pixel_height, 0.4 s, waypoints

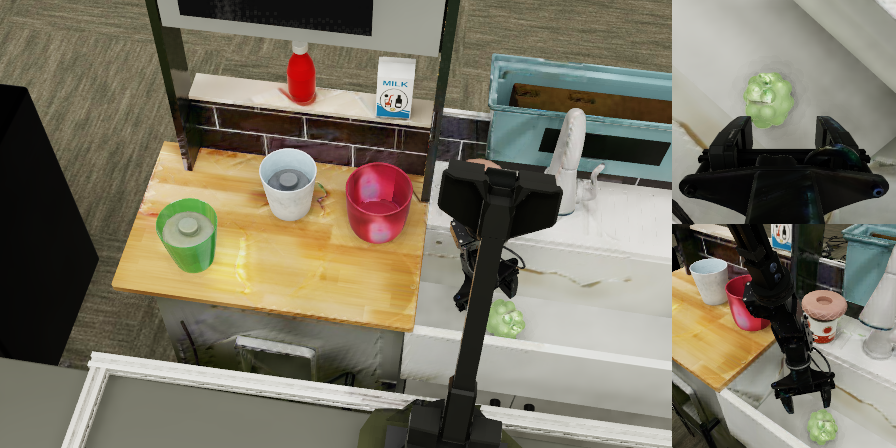R 213 1008 583, 23 97 -2, -84 19 -51, 51. Camera 1091, 0 82 58, 100 0 0

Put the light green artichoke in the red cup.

R504312046501502500501
